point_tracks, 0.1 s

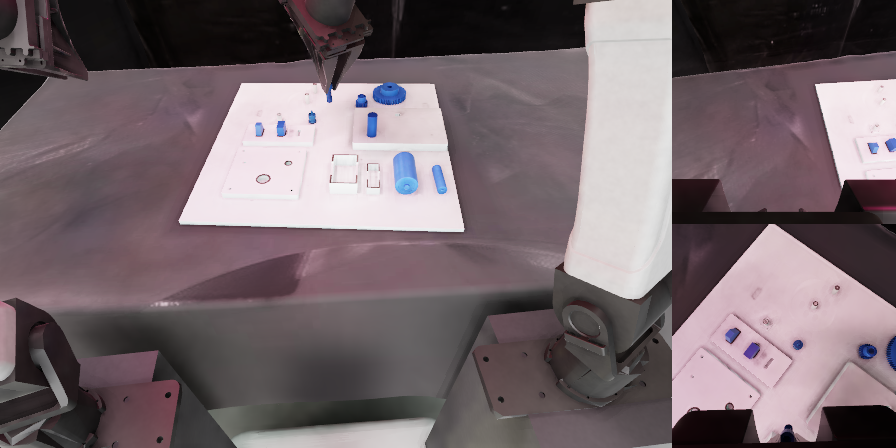R -8 -196 553, -24 33 91, 82 -44 38, 10. L -326 -184 482, 15 -19 97, 99 9 -13, 26. Camera 393, -3 -68 -73
0: (354.6, 14.1, 0.443)
1: (321.2, 87.1, 0.547)
2: (338.7, 80.6, 0.558)
10: (-35.2, 49.3, 0.366)
11: (86.1, 73.9, 0.479)
12: (52.1, 72.5, 0.486)

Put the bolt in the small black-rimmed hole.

0: (331.9, 13.8, 0.428)
1: (305.4, 91.8, 0.532)
2: (317.1, 86.8, 0.540)
10: (-34.9, 49.4, 0.366)
11: (86.3, 73.9, 0.479)
12: (52.3, 72.6, 0.486)
